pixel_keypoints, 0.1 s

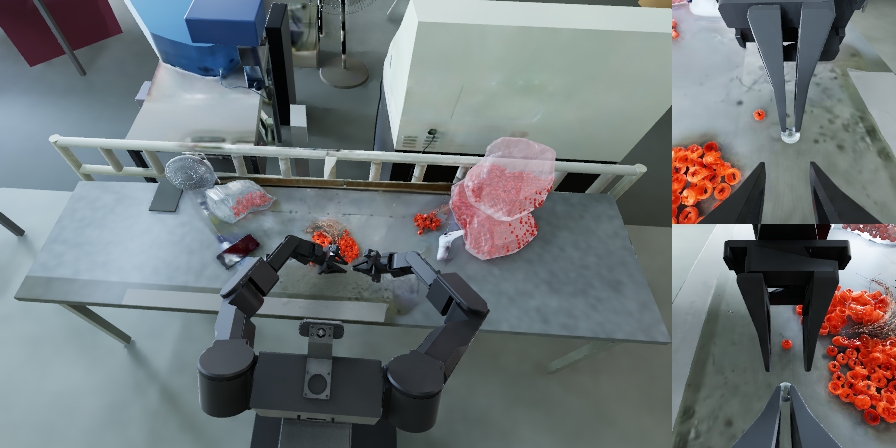R 73 162 1397, -88 13 45, 16 -82 55, 6. L 31 161 1412, 86 38 33, -15 82 -56, 31. Camera 1316, 1 -55 -84

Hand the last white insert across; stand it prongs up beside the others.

R550561499519567501520562497 L481549499508577496510555500
